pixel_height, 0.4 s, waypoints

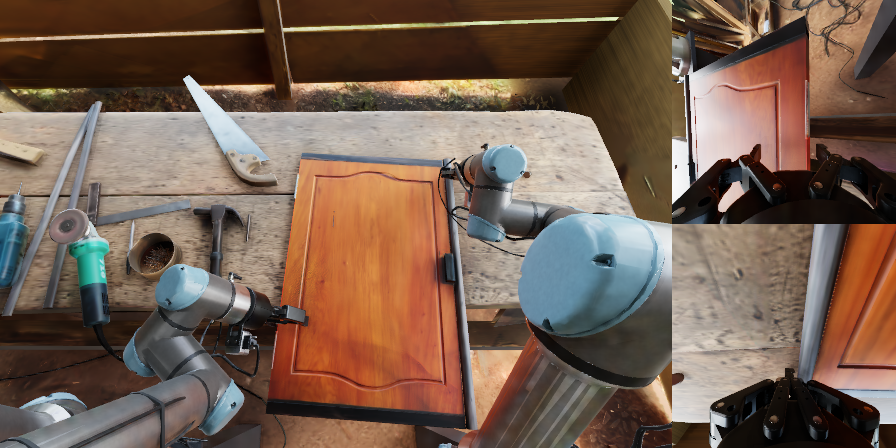R 344 792 543, 5 86 50, -100 1 9, 0. L -107 799 138, 50 86 -4, -86 51 7, 88. Camera 814, 0 90 44, 100 0 0

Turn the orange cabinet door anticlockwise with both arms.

R457173021500496500500 L302325009500500500500
